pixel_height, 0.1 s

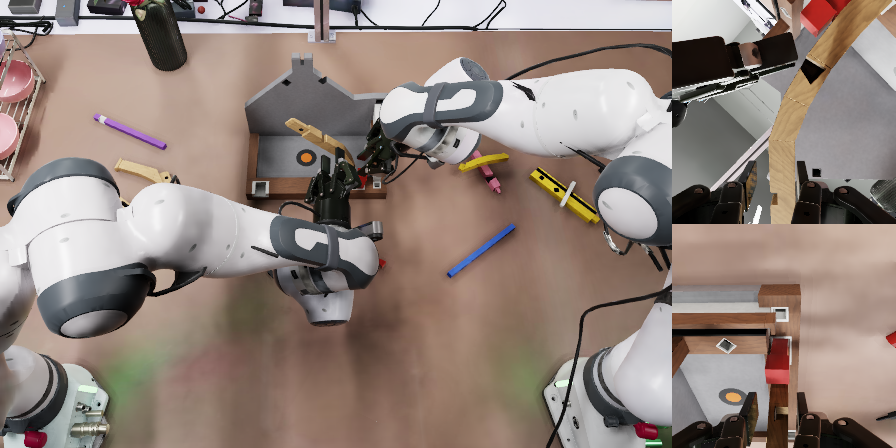R 72 1027 666, -51 86 1, 2 2 -100, 35. L 4 955 633, 1 -1 100, -72 70 2, 36. Camera 1147, 1 89 45, 100 -1 0

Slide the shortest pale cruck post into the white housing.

R364164121500501499499 L326160201499497500501
